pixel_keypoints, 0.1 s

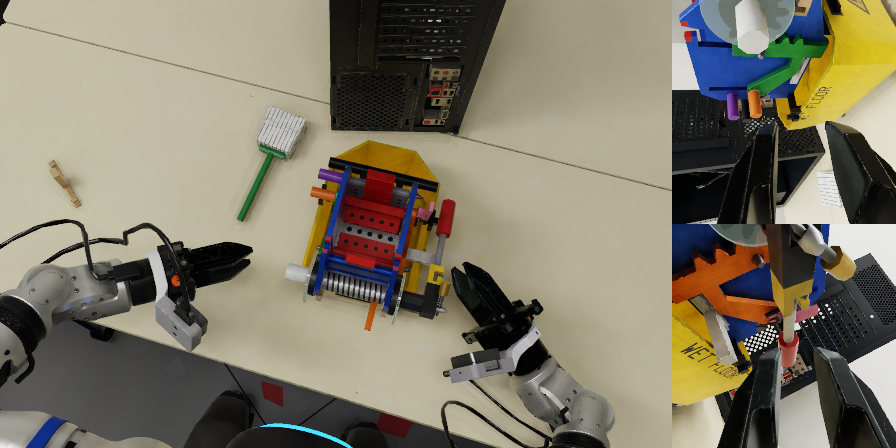R 148 57 819, -60 -80 -3, 44 -30 -84, 19. L -110 40 827, 91 -21 34, -21 49 85, 27. Camera 942, 0 -32 -95

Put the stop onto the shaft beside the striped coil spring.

R683698514617579505636570511 L303587500405563498408538502
